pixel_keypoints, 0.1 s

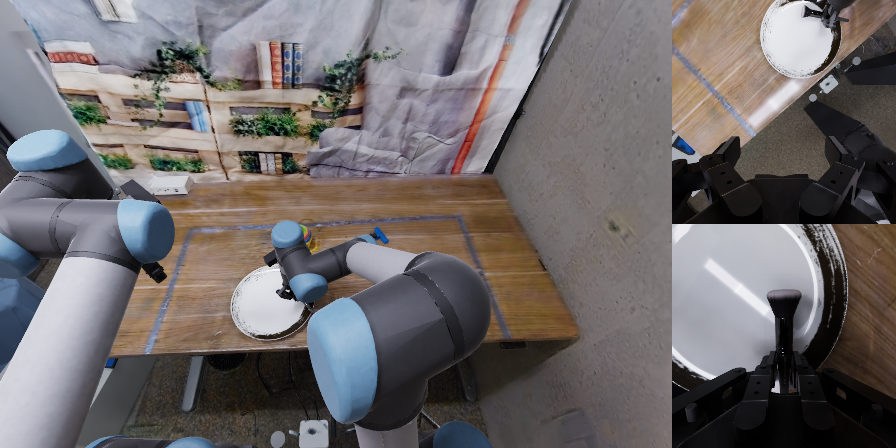R -113 213 988, 1 66 75, 75 -51 43, 15. L -381 85 659, 4 64 77, 78 46 -43, 85. Camera 940, -1 -66 -75

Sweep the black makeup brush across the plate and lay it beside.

R428607451433640458439634452
